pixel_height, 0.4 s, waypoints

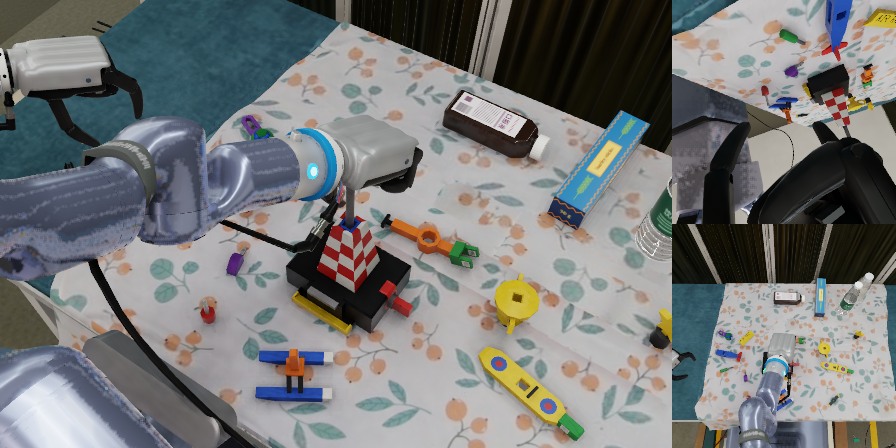R 16 621 478, -28 93 22, 64 1 77, 27, tips -36 70 128, -36 119 135, -33 84 80, -50 84 71, -68 90 65. L -282 657 611, 54 67 -51, 81 -25 53, 55, tips 47 53 130, 50 127 138, 39 83 80, 54 84 68, 70 91 59. Camera 822, 0 82 57, 100 0 0

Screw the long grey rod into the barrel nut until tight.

R350191203499442499507t500501500i500499500 L116126166500500500506t500500500i500500500m500500500
